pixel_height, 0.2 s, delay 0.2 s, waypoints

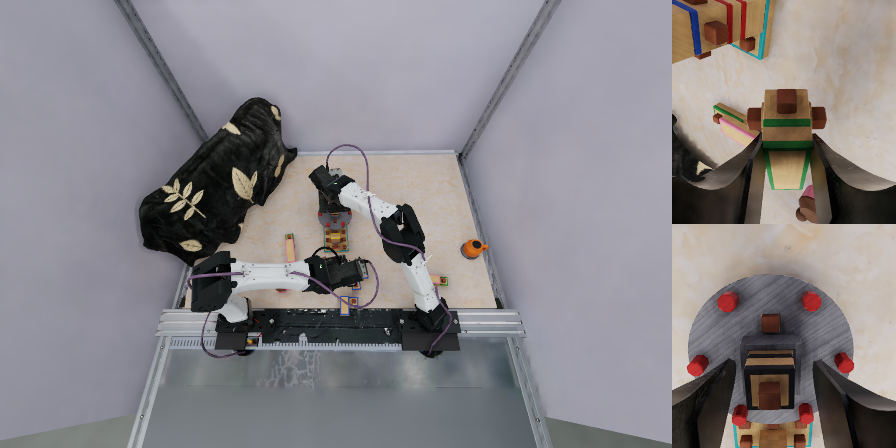R -25 897 557, -1 87 49, 100 -2 6, 60. L -57 879 315, 11 81 58, 21 55 -81, 31. Camera 979, -2 88 48, 100 2 0

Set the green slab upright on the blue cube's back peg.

R333203143494483508501 L330256150545462445490
